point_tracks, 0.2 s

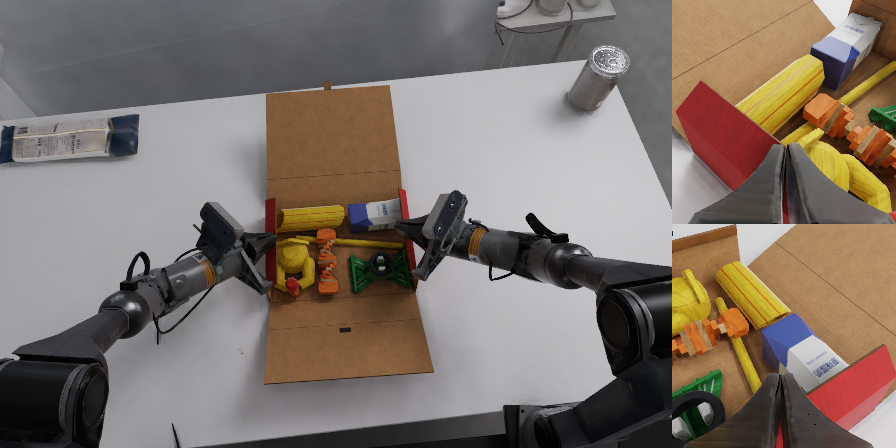R 115 4 858, -75 -18 64, 50 -79 36, 0. L -116 28 862, 65 -32 69, 69 63 -36, 0. Camera 875, -3 -43 -90
0: (468.1, 241.2, 0.781)
1: (400.9, 231.3, 0.854)
2: (406.2, 222.0, 0.861)
10: (210.0, 267.2, 0.779)
11: (271.6, 244.5, 0.858)
12: (264.1, 237.0, 0.865)

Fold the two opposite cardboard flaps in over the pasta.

0: (463.2, 243.7, 0.791)
1: (397.8, 234.0, 0.866)
2: (403.2, 224.8, 0.873)
10: (217.8, 266.4, 0.789)
11: (278.6, 244.0, 0.866)
12: (271.1, 236.3, 0.874)
